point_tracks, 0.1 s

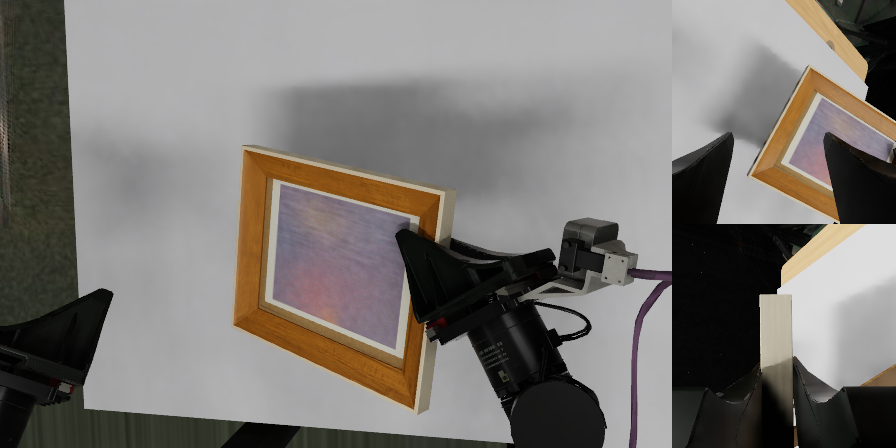R 70 12 617, -40 -88 26, 69 -10 72, 17. L -229 75 664, 23 -88 41, 52 -24 -82, 67. Camera 864, -25 11 -96
0: (484.2, 371.1, 0.585)
1: (405.9, 240.8, 0.603)
2: (432.5, 235.9, 0.630)
10: (29.9, 439.1, 0.615)
11: (95.7, 298.8, 0.629)
12: (72.7, 313.2, 0.700)

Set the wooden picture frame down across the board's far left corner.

0: (452.7, 364.4, 0.599)
1: (413.7, 223.3, 0.616)
2: (424.2, 224.9, 0.633)
10: (50.0, 442.7, 0.618)
11: (96.0, 298.9, 0.621)
12: (90.8, 312.7, 0.696)
